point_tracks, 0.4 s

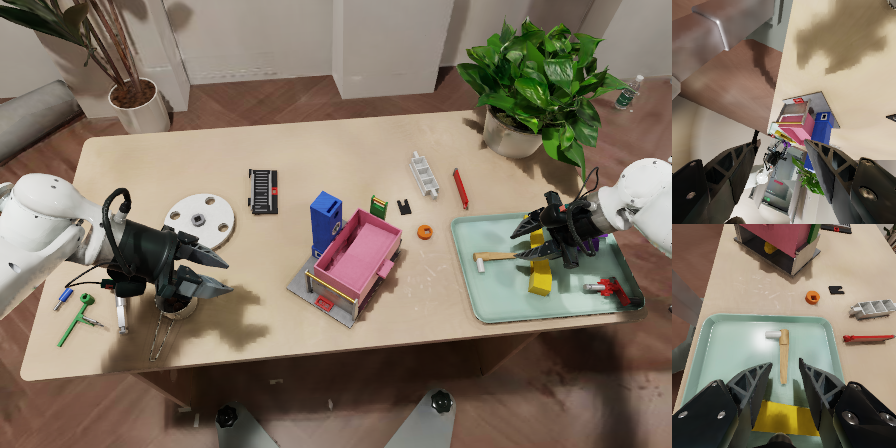R 365 41 858, -53 39 76, -4 -90 43, 32. L -175 78 677, 78 33 54, -31 -54 78, 53. Camera 816, 0 -53 -85
0: (579.9, 221.1, 0.768)
1: (524.8, 257.4, 0.847)
2: (518.8, 232.8, 0.870)
10: (145.1, 251.1, 0.612)
11: (220.8, 259.9, 0.706)
12: (225.9, 289.8, 0.648)

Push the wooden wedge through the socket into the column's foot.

0: (567.6, 227.1, 0.781)
1: (514.2, 261.4, 0.862)
2: (509.0, 237.4, 0.884)
10: (145.1, 251.0, 0.612)
11: (220.9, 259.6, 0.706)
12: (226.0, 289.8, 0.648)
